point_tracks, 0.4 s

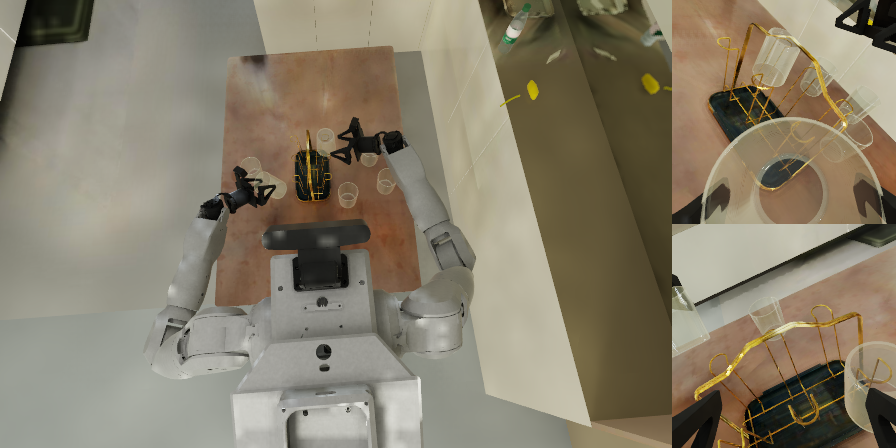R 4 -285 1325, -92 -6 39, 29 -78 56, 89. L -249 -142 1304, 70 -47 54, 71 38 -59, 76. Camera 1410, -1 -32 -95
0: (368.7, 144.7, 1.279)
1: (332.8, 155.6, 1.295)
2: (341.3, 135.8, 1.356)
10: (238.1, 198.9, 1.239)
11: (274.7, 188.8, 1.276)
12: (258.5, 180.2, 1.333)

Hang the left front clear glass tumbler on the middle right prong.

0: (371.7, 158.5, 1.279)
1: (334.7, 164.4, 1.271)
2: (342.6, 147.1, 1.345)
10: (243.9, 199.4, 1.228)
11: (279.3, 185.5, 1.244)
12: (267.7, 178.8, 1.303)
